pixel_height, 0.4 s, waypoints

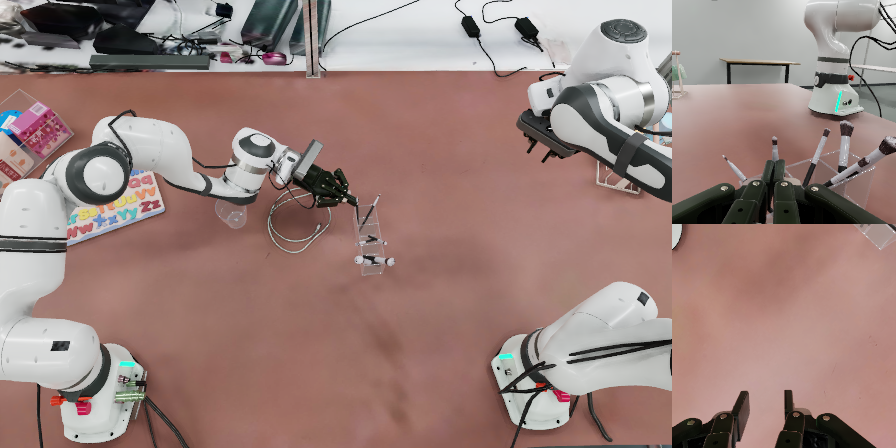R 473 876 598, 0 100 0, -75 0 66, 35. L 60 1094 585, 88 16 -45, -45 -7 -89, 5. Camera 1220, 1 90 43, 100 -1 0

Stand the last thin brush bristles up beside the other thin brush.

R539152344500500500501 L356202114505499499495
